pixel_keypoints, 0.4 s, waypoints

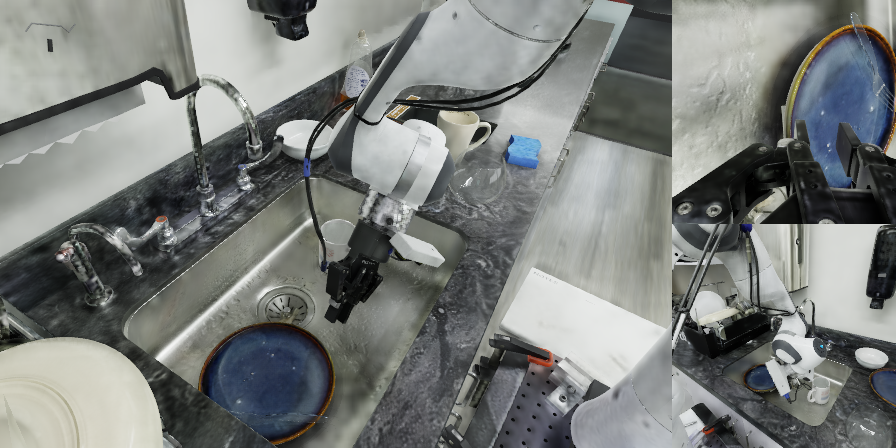R 3 155 726, -42 90 8, -58 -20 -79, 26. Camera 545, 5 -76 -65

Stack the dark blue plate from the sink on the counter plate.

R516594551493682546477682541
